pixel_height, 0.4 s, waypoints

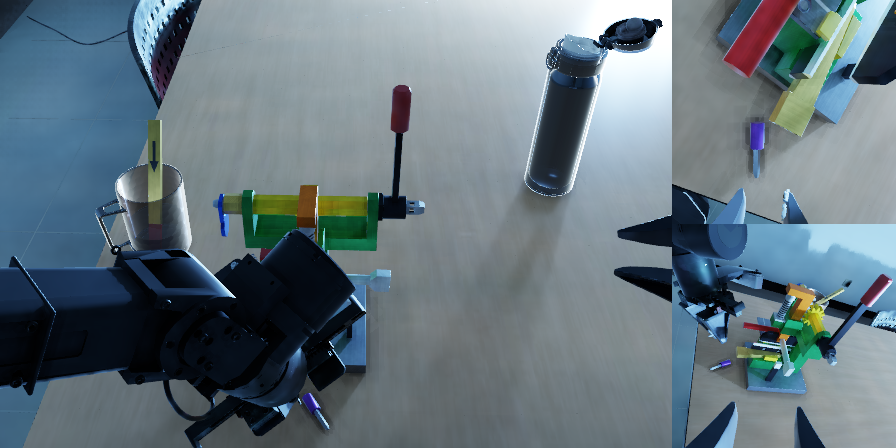R 213 340 360, -91 23 35, 25 -37 89, 27. L -32 524 384, 18 86 48, 80 -41 43, 19. Camera 600, 0 65 76, 100 0 0

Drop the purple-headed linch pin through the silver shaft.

R639253260500500500501 L293388060492497497501
